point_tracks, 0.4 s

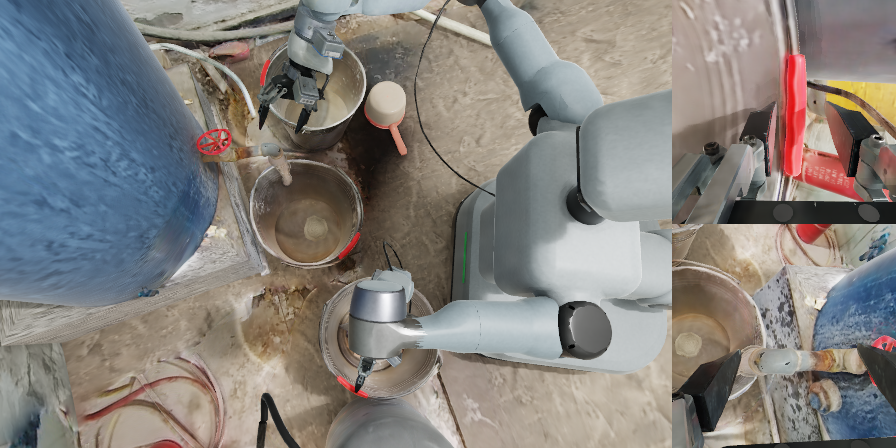R -123 -204 913, -38 71 59, -84 1 -55, 84. L 59 428 1122, -29 92 26, -21 21 -95, 34. Camera 1516, 0 -24 -97
0: (296.9, 78.7, 0.842)
1: (300.3, 132.3, 0.941)
2: (256.4, 126.9, 0.884)
10: (372.3, 346.9, 1.090)
11: (356.6, 391.0, 1.096)
12: (360.0, 379.3, 1.148)

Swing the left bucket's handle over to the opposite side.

0: (296.9, 78.8, 0.842)
1: (300.1, 132.2, 0.941)
2: (256.6, 127.0, 0.885)
10: (369.5, 352.1, 1.089)
11: (353.8, 396.5, 1.093)
12: (357.2, 385.0, 1.144)
